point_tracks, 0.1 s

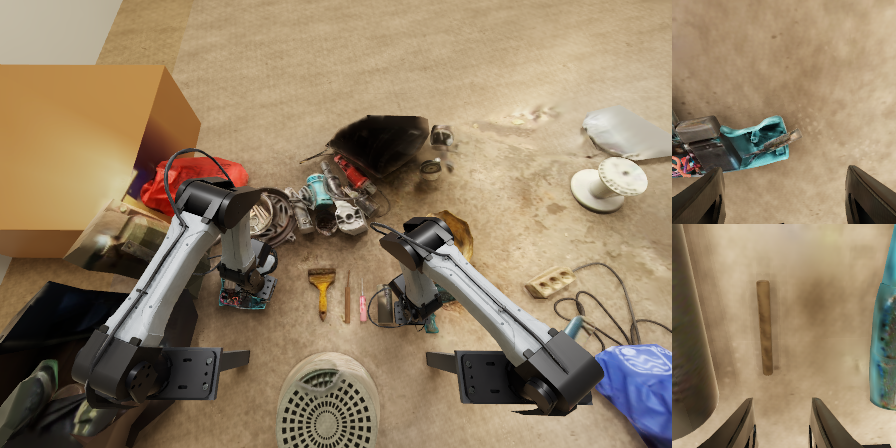R 231 299 952, 4 41 91, 100 -1 -4, 28. L -235 206 929, 0 38 92, 96 25 -10, 59. Camera 1059, 0 -37 -93
0: (414.6, 310.9, 0.842)
1: (399.5, 316.0, 0.953)
2: (414.6, 316.1, 0.951)
10: (251.9, 281.3, 0.818)
11: (273.7, 292.3, 0.925)
12: (250.2, 285.5, 0.933)

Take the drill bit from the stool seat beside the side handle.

0: (415.4, 299.2, 0.794)
1: (391.4, 303.1, 0.907)
2: (420.2, 304.3, 0.906)
10: (251.9, 281.3, 0.818)
11: (273.8, 292.4, 0.925)
12: (250.0, 285.5, 0.933)
